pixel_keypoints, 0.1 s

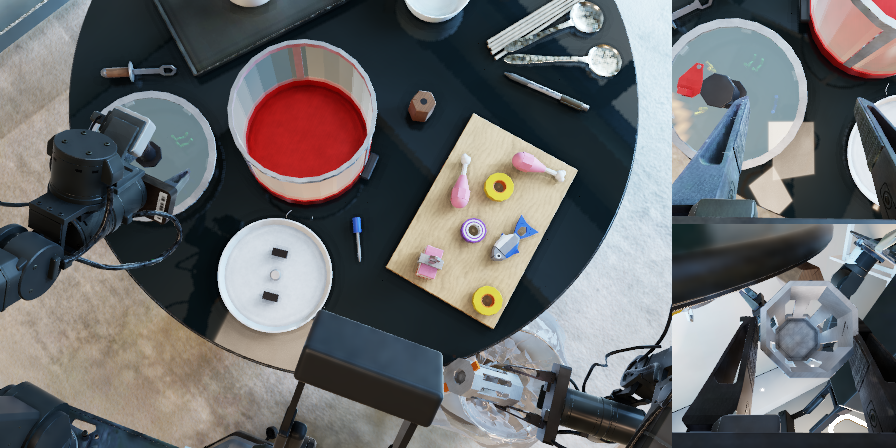R 257 250 925, -95 -26 15, -28 95 -13, 50. L -224 -76 781, 27 -45 85, 91 42 -7, 64. Camera 960, 0 -16 -99

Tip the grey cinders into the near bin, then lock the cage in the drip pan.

R750785492673726492665768499 L271471500357433500296390500
